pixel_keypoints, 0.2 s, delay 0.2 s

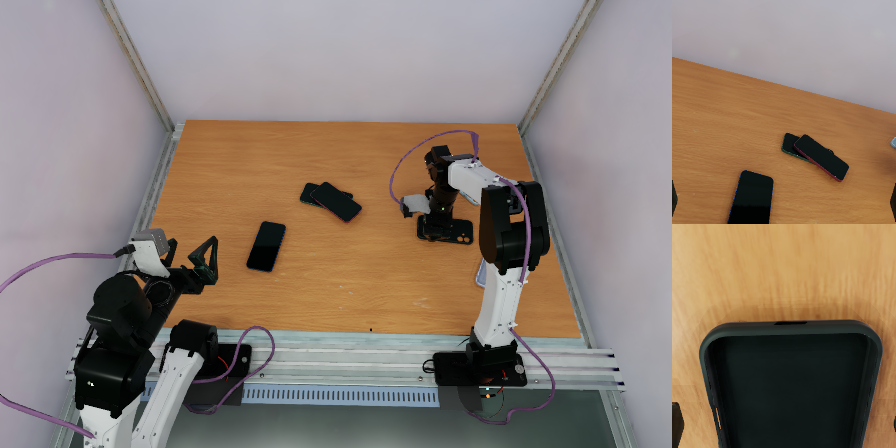R 263 1 1060, 1 51 86, 15 -85 50, 92. L -263 36 710, 23 -72 66, 92 -6 -38, 92. Camera 928, 0 -53 -85

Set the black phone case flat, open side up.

R606468513595532509596481511 L323613500
